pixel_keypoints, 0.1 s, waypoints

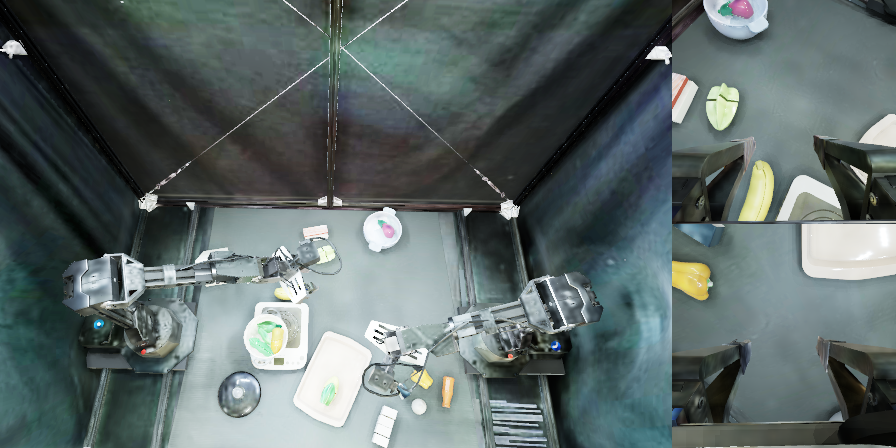R 146 300 1064, 0 30 95, -89 -44 14, 53. L -69 151 1127, 56 20 81, 43 76 -48, 52. Camera 1217, 3 -43 -90

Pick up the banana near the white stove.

R552657500560668501534650500 L458563500481592513471563506
